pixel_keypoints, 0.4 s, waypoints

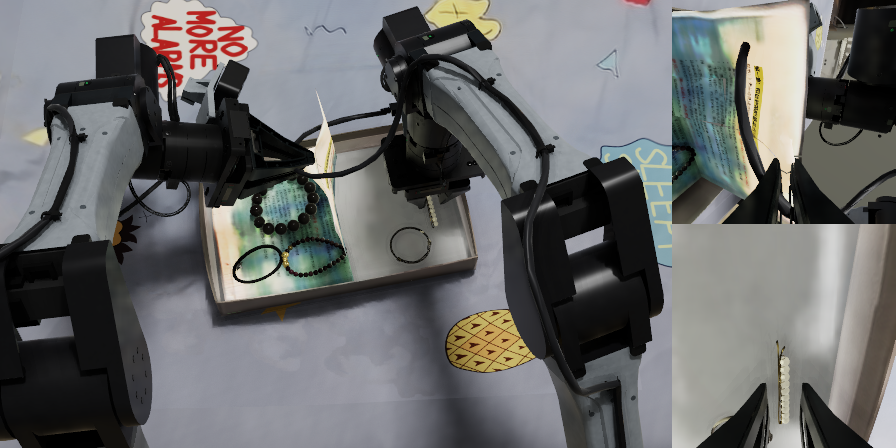R 108 -33 925, 6 46 89, 98 -18 3, 23. L -37 -65 812, 92 3 40, 36 -49 -79, 8. Camera 1122, -5 -41 -91

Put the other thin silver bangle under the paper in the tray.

R629320418596418430640414427 L347392500467395504459414498
